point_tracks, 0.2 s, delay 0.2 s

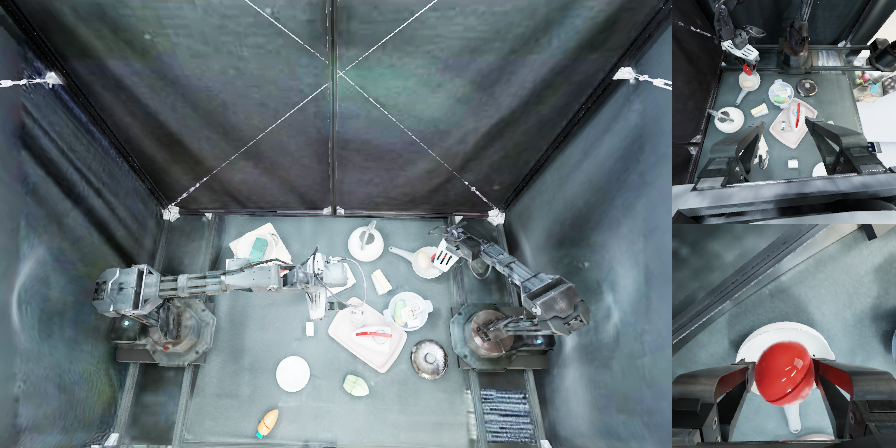R 334 118 1239, -1 47 88, -57 72 -39, 45. L 24 168 954, 74 25 62, 6 90 -44, 60. Camera 1246, 0 -45 -89
0: (449.6, 245.0, 1.133)
1: (444.3, 253.1, 1.251)
2: (434.9, 268.3, 1.226)
10: (307.7, 284.2, 0.879)
11: (346.9, 307.7, 0.937)
12: (344.5, 276.2, 0.972)

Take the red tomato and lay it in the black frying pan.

0: (449.8, 245.2, 1.137)
1: (443.8, 254.6, 1.253)
2: (436.5, 266.8, 1.233)
10: (307.8, 284.3, 0.879)
11: (346.9, 308.0, 0.937)
12: (344.5, 276.2, 0.972)
